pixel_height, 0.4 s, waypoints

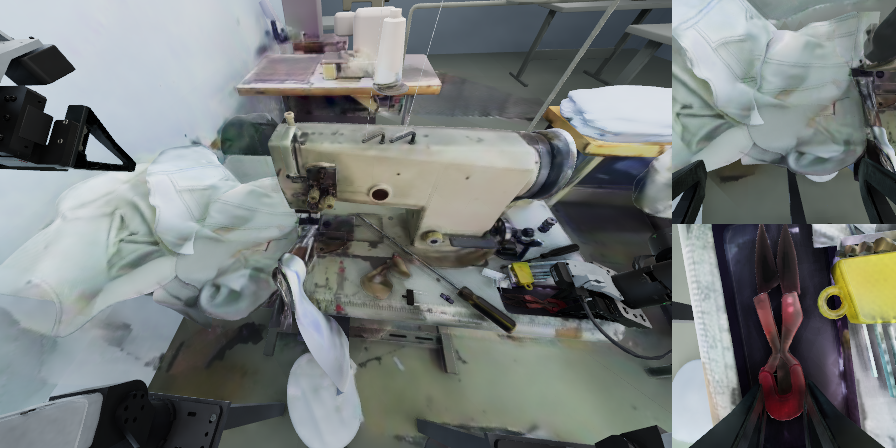R 445 471 151, -37 93 7, 23 1 97, 28. L -329 153 240, 5 87 49, 100 -1 -9, 98. Camera 476, -4 78 63, 100 5 0

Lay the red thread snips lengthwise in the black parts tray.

R563305004500500500496 L088162322
